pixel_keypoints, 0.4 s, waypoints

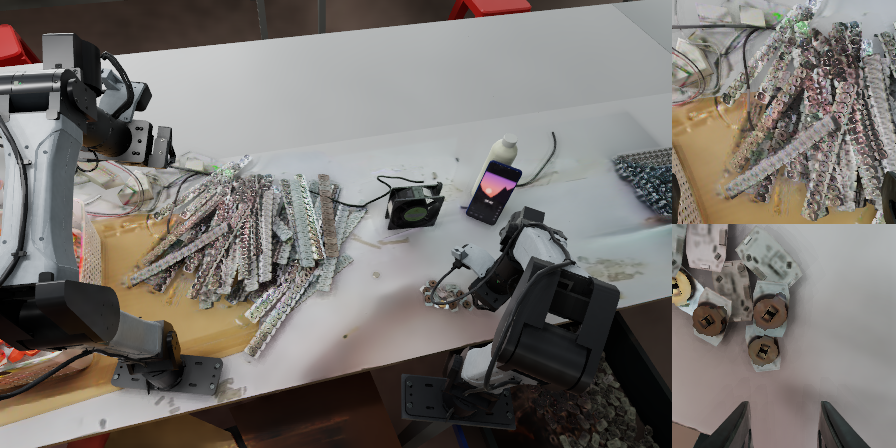R 312 159 870, -6 54 84, 75 -53 39, 34. L -334 -120 704, 2 9 100, 100 9 -3, 98. Camera 842, 3 -57 -82

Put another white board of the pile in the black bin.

R656566503630617500643596499 L266363500
